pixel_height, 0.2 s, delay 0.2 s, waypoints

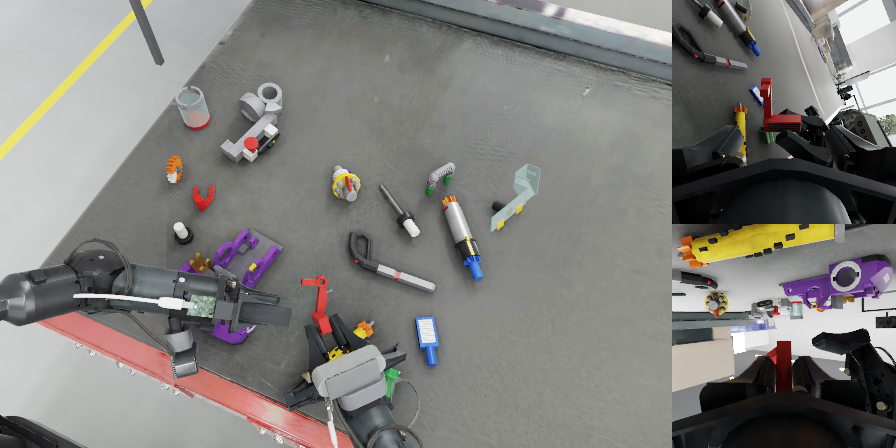R -15 639 196, -40 22 89, -91 -5 -40, 14. L -81 612 218, 95 31 -5, 26 -84 -47, 80. Camera 760, 0 87 49, 100 0 0

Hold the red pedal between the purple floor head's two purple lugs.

R326330121500500500486 L299314138501500500499
